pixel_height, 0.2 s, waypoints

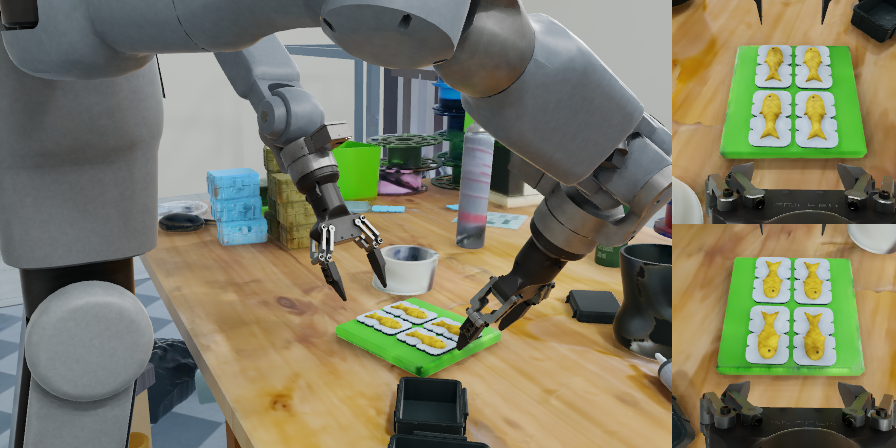R 181 372 795, -35 85 40, 75 0 66, 83. L 40 372 955, 38 82 -43, -76 0 -65, 80. Camera 413, 0 27 96, 100 1 0

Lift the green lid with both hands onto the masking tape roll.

R479339037500500500499 L365293038500500500499
